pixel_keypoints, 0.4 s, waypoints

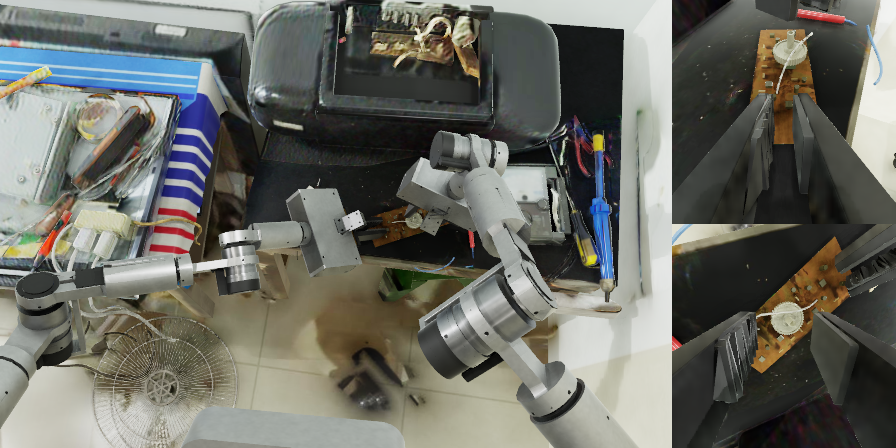R 155 -16 1155, -20 23 95, -90 -42 -8, 39. L 70 8 1185, 75 -5 66, 31 91 -29, 13. Camera 1155, 0 -30 -95

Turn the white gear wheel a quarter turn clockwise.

R598452504597491502568478506 L488514503540519504535498502
